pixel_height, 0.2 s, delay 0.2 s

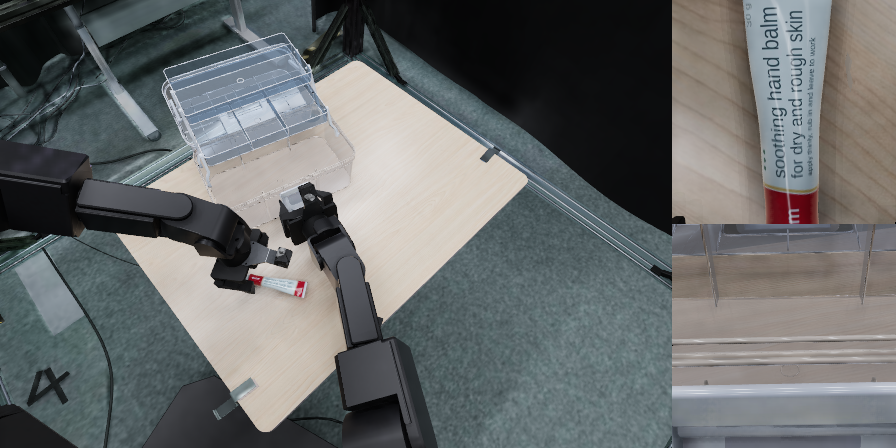R -80 681 458, -46 23 86, 88 0 47, 66. L -155 701 295, 21 98 -4, -21 0 -98, 66. Camera 744, 0 86 50, 100 0 0

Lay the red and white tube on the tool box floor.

R297200059498500499489 L255278023500499501494
